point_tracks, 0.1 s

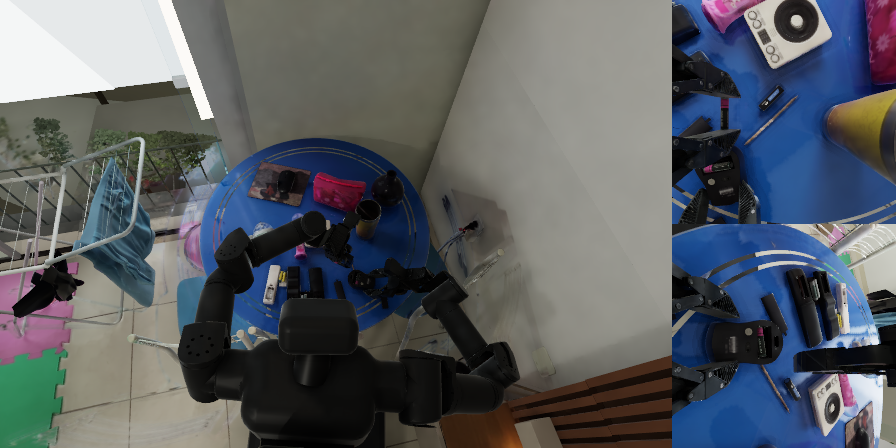R 117 211 1452, -71 17 68, 26 -84 48, 57. L 18 133 1450, 7 36 93, 89 40 -22, 43. Camera 1389, 2 -49 -87
0: (395.9, 280.2, 1.370)
1: (366.3, 292.6, 1.434)
2: (371.0, 273.1, 1.471)
10: (338.8, 251.3, 1.339)
11: (348.9, 264.9, 1.443)
12: (333.0, 257.5, 1.457)

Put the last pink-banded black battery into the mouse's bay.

0: (395.9, 280.2, 1.370)
1: (366.7, 290.8, 1.437)
2: (370.6, 274.7, 1.467)
10: (340.1, 252.5, 1.325)
11: (350.0, 266.7, 1.427)
12: (338.4, 258.1, 1.444)
